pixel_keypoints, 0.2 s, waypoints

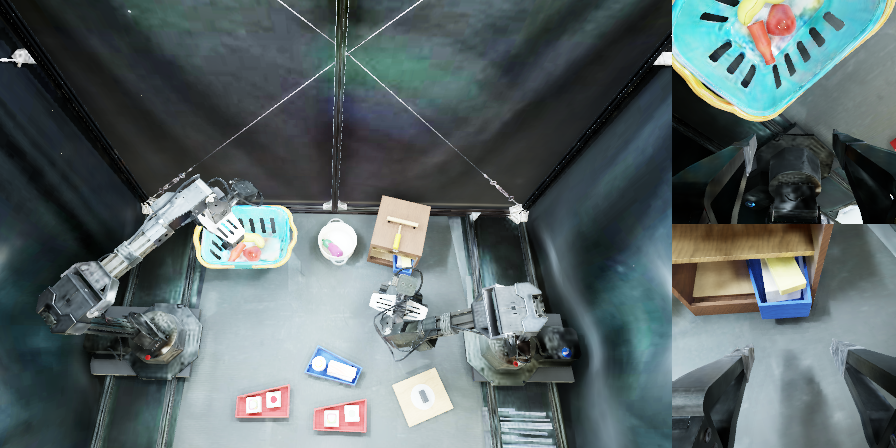R 186 179 1241, 21 -46 86, 96 26 -10, 61. L -287 39 1084, -3 45 89, 74 61 -28, 62. Camera 1252, 2 -43 -90

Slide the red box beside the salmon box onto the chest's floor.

R559641490547595491577608491 L376490501396537501377510499
